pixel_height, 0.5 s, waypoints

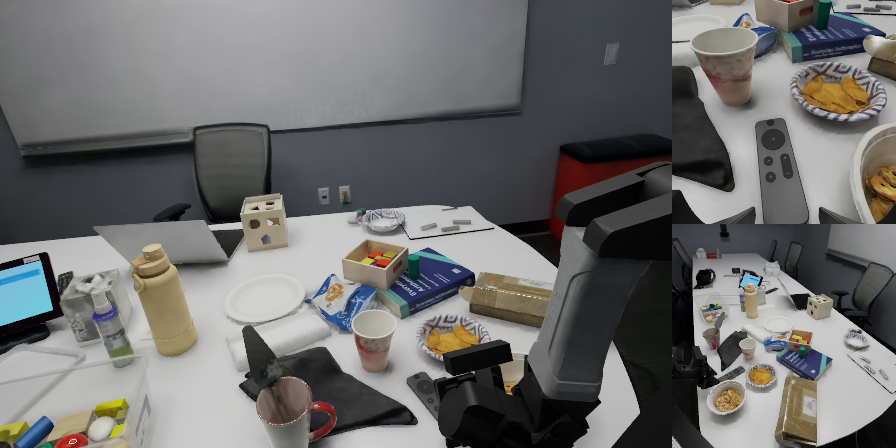R 149 585 477, -19 45 87, 98 0 22, 56. Camera 620, -4 41 91, 100 10 0

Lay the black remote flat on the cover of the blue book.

R456423012498498500501
